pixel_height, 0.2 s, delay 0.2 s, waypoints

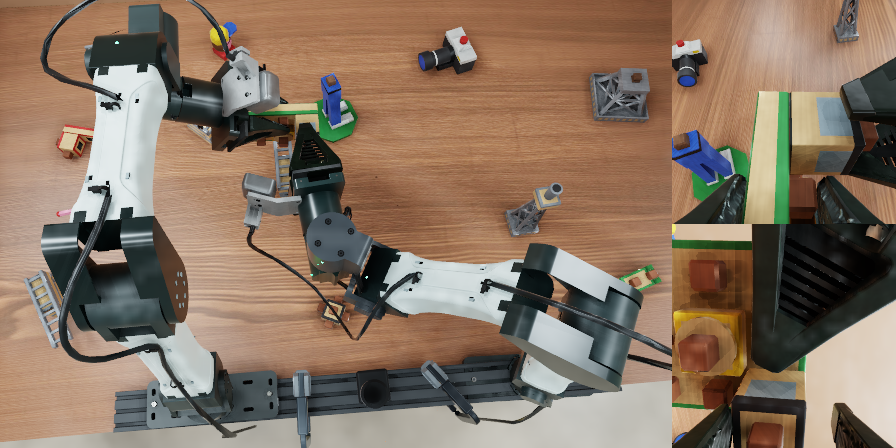R -49 651 329, -21 -1 98, 11 -99 1, 48. L -85 649 364, 83 54 12, 8 10 -99, 27. Camera 883, -1 95 31, 100 1 0

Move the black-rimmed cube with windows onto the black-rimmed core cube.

R305140227505508500500 L280117237501499499484
